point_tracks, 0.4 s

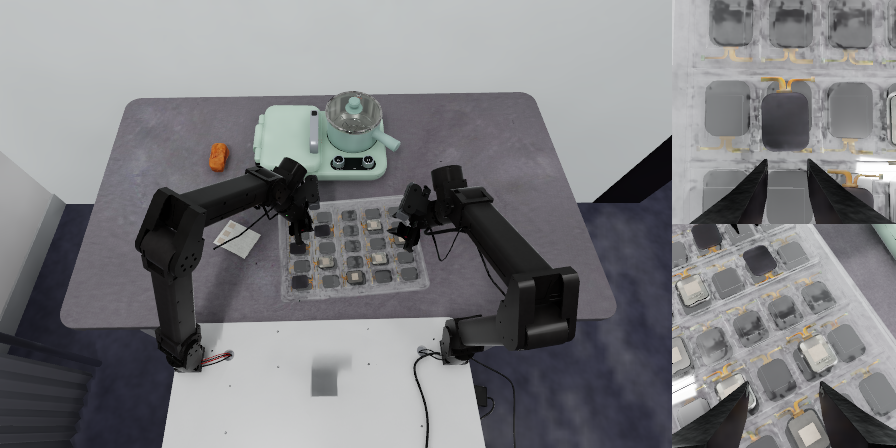R 143 0 903, -59 17 79, 37 -81 45, 43. L -71 4 984, 39 40 83, 12 87 -47, 24. Camera 916, 2 -48 -88
0: (433.5, 214.5, 0.808)
1: (390.6, 234.5, 0.889)
2: (398.3, 213.4, 0.917)
10: (286.8, 205.8, 0.884)
11: (310.2, 232.8, 0.973)
12: (308.7, 218.3, 0.994)

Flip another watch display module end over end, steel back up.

10: (293.0, 207.5, 0.896)
11: (316.0, 237.2, 0.980)
12: (313.3, 216.6, 1.011)
